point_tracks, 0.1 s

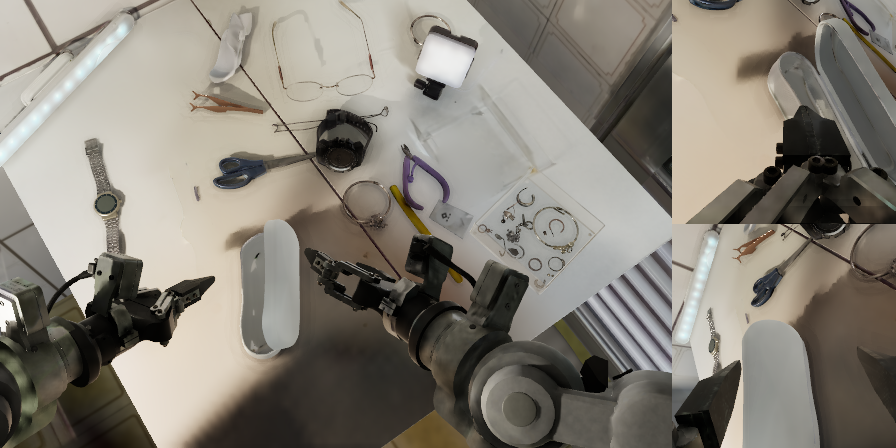R -1 42 794, -55 -35 76, 73 24 64, 80. L -149 67 804, 59 -32 74, 81 19 -56, 0. Camera 841, 3 -38 -92
0: (398.6, 305.4, 0.703)
1: (302.4, 250.9, 0.762)
2: (365.1, 268.4, 0.826)
10: (126.7, 324.5, 0.715)
11: (215.8, 282.9, 0.798)
12: (204.0, 278.8, 0.809)

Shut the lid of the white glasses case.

0: (421.8, 297.8, 0.697)
1: (331.0, 241.8, 0.768)
2: (396.0, 263.4, 0.823)
10: (147.9, 326.1, 0.730)
11: (234.4, 286.1, 0.812)
12: (222.7, 281.9, 0.823)
